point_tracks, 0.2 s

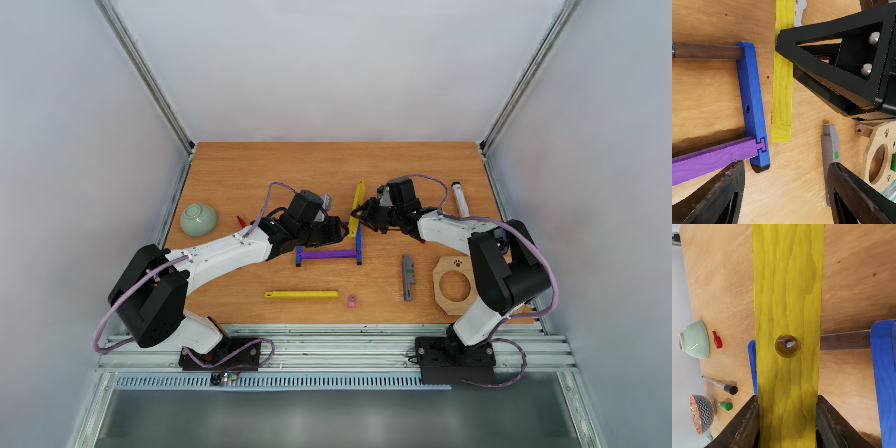R 62 -24 891, -69 -2 72, 61 51 60, 26. L 9 23 817, 63 2 78, 77 -20 -61, 46. Camera 858, 0 -51 -86
0: (389.7, 216.1, 0.804)
1: (352.4, 211.9, 0.878)
2: (361.1, 219.9, 0.905)
10: (308.7, 232.5, 0.723)
11: (348.8, 230.2, 0.797)
12: (330.2, 234.6, 0.837)

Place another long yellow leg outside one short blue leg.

0: (390.2, 215.6, 0.803)
1: (355.2, 213.5, 0.883)
2: (359.0, 217.0, 0.895)
